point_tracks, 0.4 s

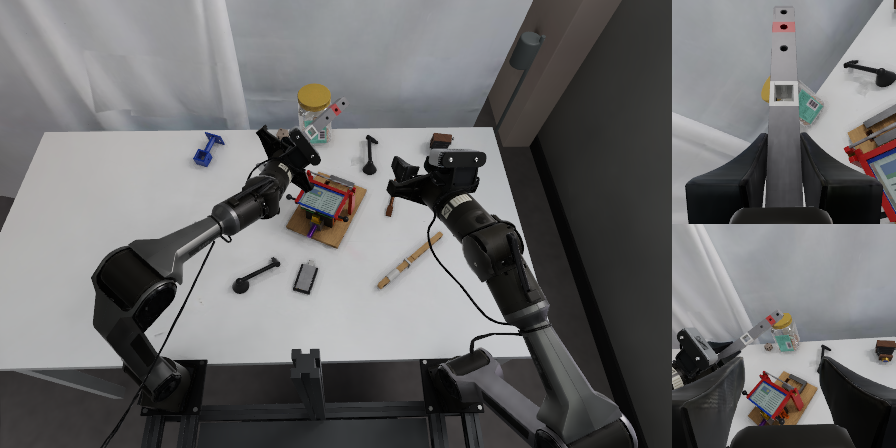R 135 -105 706, -35 -62 71, 92 -7 39, 59. L -90 -174 905, 18 -57 80, 58 72 38, 24. Camera 951, 1 -50 -87
0: (451.6, 203.9, 0.621)
1: (394.1, 163.8, 0.691)
2: (432.4, 163.5, 0.722)
10: (279.9, 171.2, 0.809)
11: (301.5, 153.6, 0.914)
12: (289.2, 138.0, 0.897)

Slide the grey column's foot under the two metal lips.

0: (443.2, 176.5, 0.626)
1: (386.4, 139.2, 0.694)
2: (421.0, 149.1, 0.736)
10: (297.4, 156.9, 0.764)
11: (317.7, 129.5, 0.854)
12: (313.3, 121.3, 0.843)
